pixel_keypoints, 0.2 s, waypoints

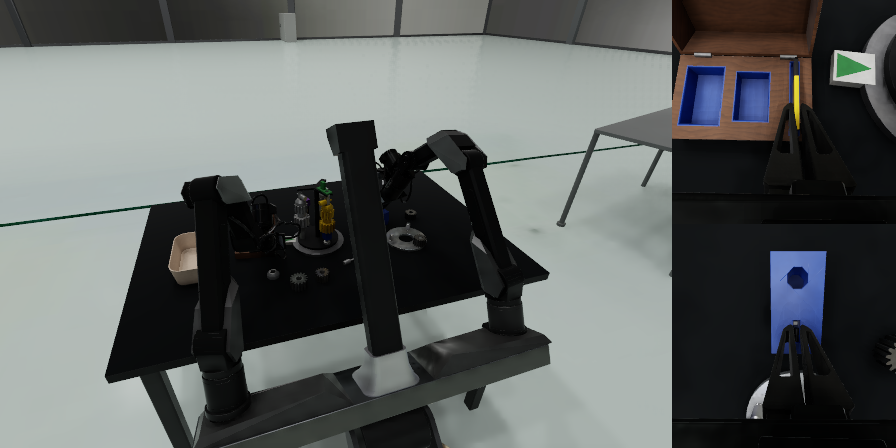R 161 -60 1248, -28 52 81, 83 -30 48, 3. L -210 64 1113, -9 11 99, 99 -6 9, 4. Camera 680, 0 -85 -53

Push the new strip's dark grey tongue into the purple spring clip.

R559436491545468494547466489 L430526500437531499432531500
